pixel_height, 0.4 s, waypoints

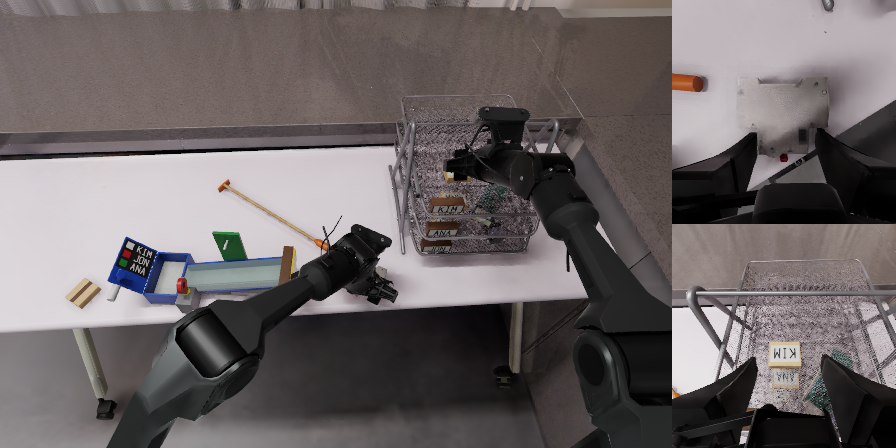R 269 531 522, -4 65 76, 100 0 5, 67. L 61 748 365, 12 97 21, 87 0 -49, 60. Camera 773, 1 82 58, 100 -1 0

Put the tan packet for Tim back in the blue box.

R476160243501502500501 L359275091499499501501
